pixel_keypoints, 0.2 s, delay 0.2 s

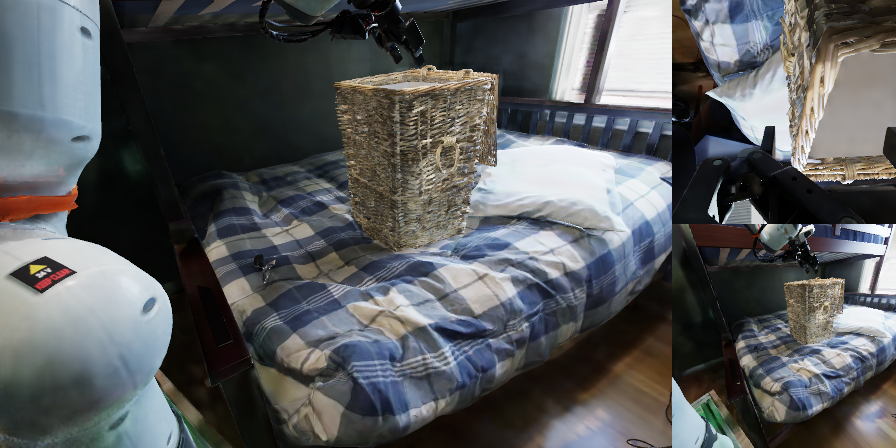R 174 -383 781, 58 52 63, -44 -45 77, 80. Camera 573, -10 -88 -46

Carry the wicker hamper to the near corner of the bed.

R553187509589259513565254504
